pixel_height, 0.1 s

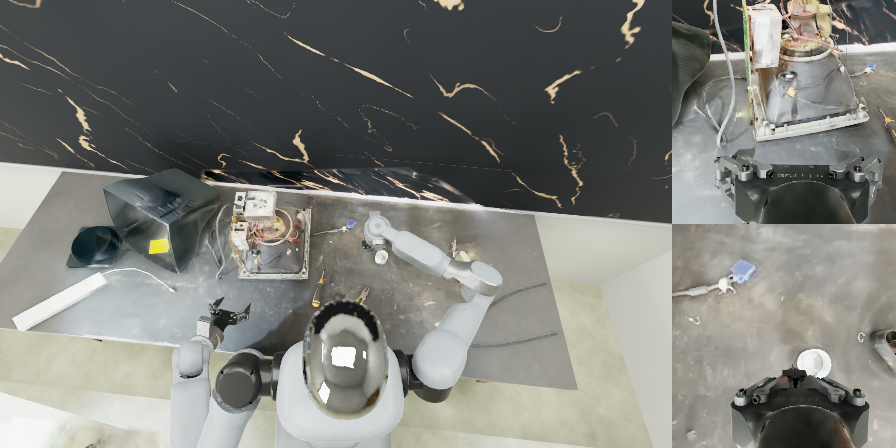R 184 1239 613, 9 97 23, 100 -8 -2, 1. L -334 1187 376, 18 60 78, 97 1 -23, 102. Camera 1347, 2 86 51, 100 -2 0

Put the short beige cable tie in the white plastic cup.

R381253084498500485499
